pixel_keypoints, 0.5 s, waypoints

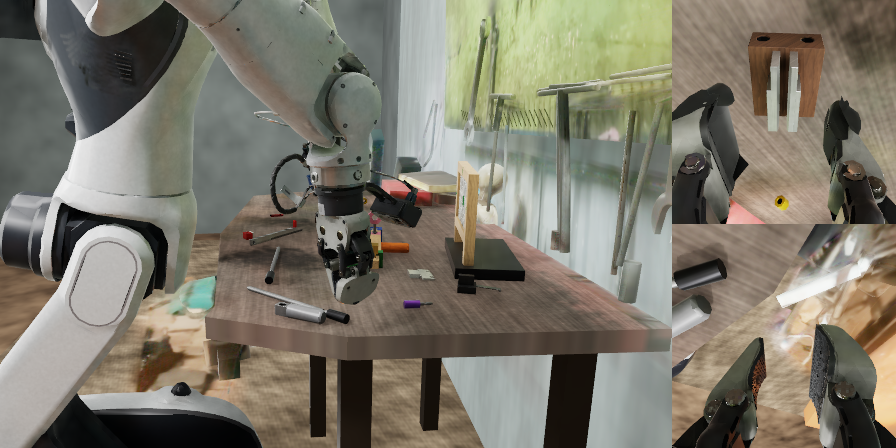R 16 93 760, 8 97 24, 58 15 -80, 28. L -17 -76 1412, 1 98 20, -93 -7 36, 50. Camera 336, 0 -97 -24

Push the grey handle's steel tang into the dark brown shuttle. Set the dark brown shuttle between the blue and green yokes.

R481472561487588564479608553 L493384498482455501504458501
